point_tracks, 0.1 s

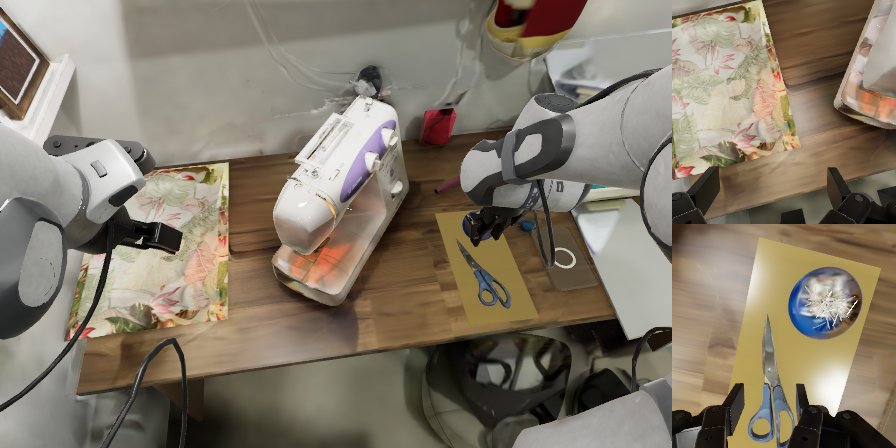R 321 28 921, -3 60 80, 94 -25 22, 46. L -284 31 639, 4 25 97, 99 9 -7, 88. Camera 867, -1 -58 -81
0: (504.7, 201.1, 0.825)
1: (472.0, 241.0, 0.914)
2: (498.7, 233.0, 0.928)
10: (98.3, 224.2, 0.523)
11: (180.3, 248.1, 0.635)
12: (110.2, 241.0, 0.643)

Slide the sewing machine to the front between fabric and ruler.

0: (502.3, 155.3, 0.822)
1: (457.0, 197.3, 0.901)
2: (491.0, 197.9, 0.923)
10: (172.5, 213.5, 0.581)
11: (235.7, 249.0, 0.684)
12: (173.9, 235.0, 0.701)
